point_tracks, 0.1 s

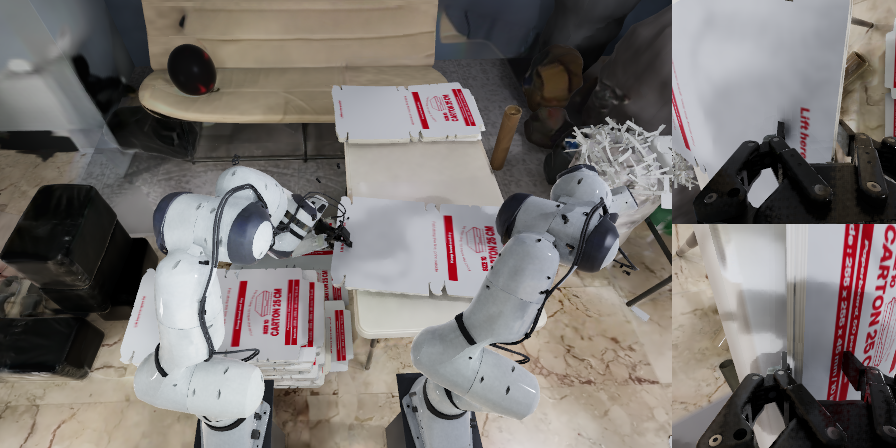R 608 64 1285, -60 41 69, -80 -40 -45, 58. L 25 77 1293, 64 48 60, -76 30 57, 56. Camera 1152, 1 -57 -82
0: (551.9, 228.9, 1.202)
1: (523.3, 247.5, 1.303)
2: (509.9, 238.7, 1.267)
10: (319.8, 230.1, 1.221)
11: (334.8, 249.8, 1.314)
12: (352.1, 243.8, 1.271)

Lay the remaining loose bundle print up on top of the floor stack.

0: (552.5, 226.9, 1.197)
1: (520.3, 243.5, 1.288)
2: (513.5, 238.9, 1.270)
10: (321.7, 227.5, 1.212)
11: (341.1, 246.0, 1.294)
12: (349.3, 243.1, 1.274)
